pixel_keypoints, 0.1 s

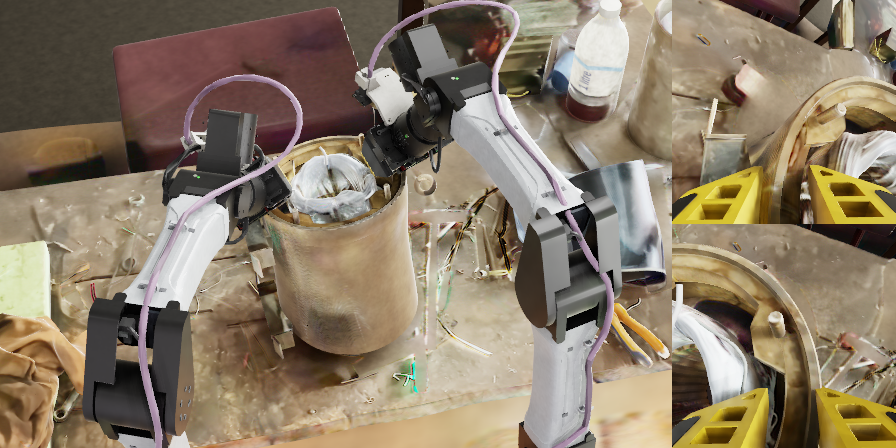R 67 -91 1434, -35 24 91, 79 -45 42, 24. L -95 -42 1418, 22 -6 97, 81 -54 -21, 25. Camera 1261, 0 -67 -74

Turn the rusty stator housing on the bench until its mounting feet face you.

R585349511539404510548392504 L401472490432463494422479489
